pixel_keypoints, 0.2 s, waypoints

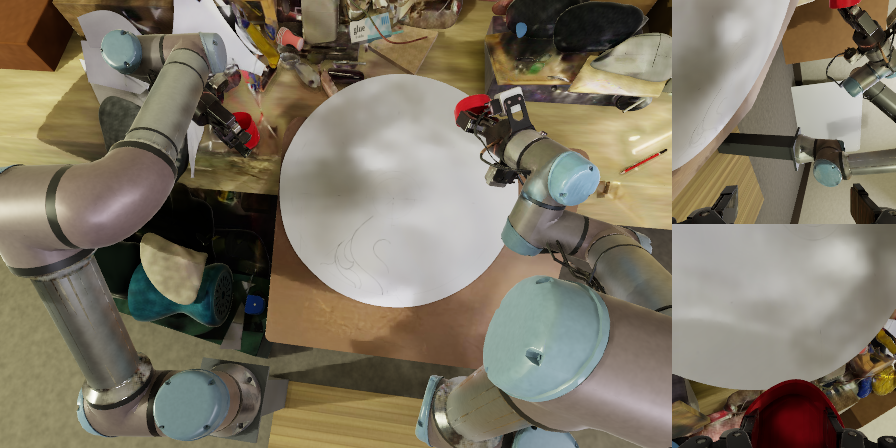R 295 -238 874, -27 -57 78, -93 -7 -37, 54. L -197 -171 908, 75 66 5, 20 -15 -97, 88. Camera 982, -7 -36 -93

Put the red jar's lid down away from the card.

R725405446699376463669347428 L373334499413375500414399500
